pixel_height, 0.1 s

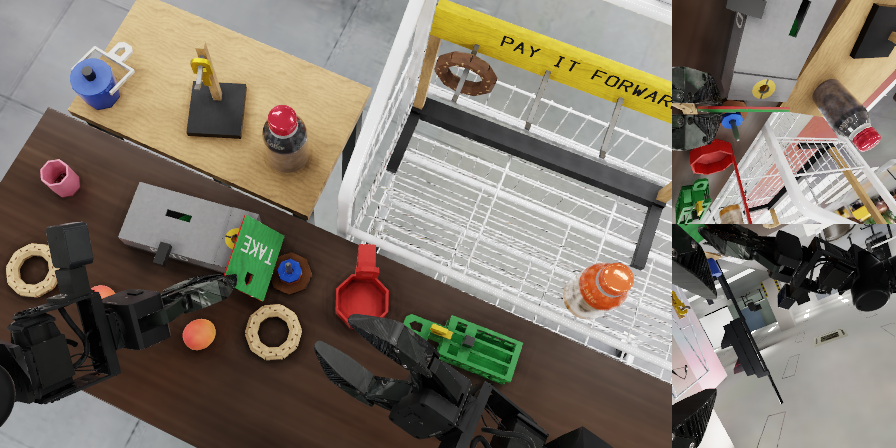R -14 757 120, -81 -26 53, 40 -90 17, 88. L -140 925 205, 68 58 45, 71 -68 -20, 6. Camera 985, 0 96 29, 100 0 0

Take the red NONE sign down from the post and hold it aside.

R336322236496477478499 L220283091505511497494
